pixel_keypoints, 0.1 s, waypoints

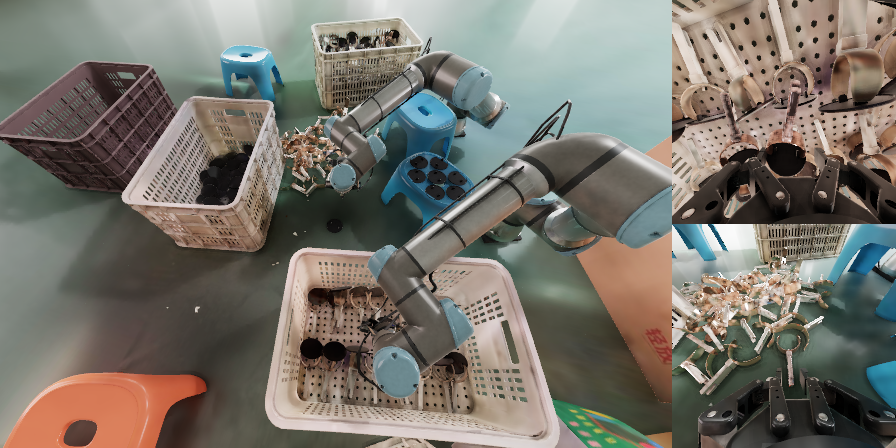R 29 -155 1008, 4 -6 100, 100 5 -3, 33. L 145 295 714, 14 13 98, -95 -27 17, 78. Camera 837, 0 -52 -85

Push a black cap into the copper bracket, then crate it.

R507440516500444514514445514 L554667472535640476565655478
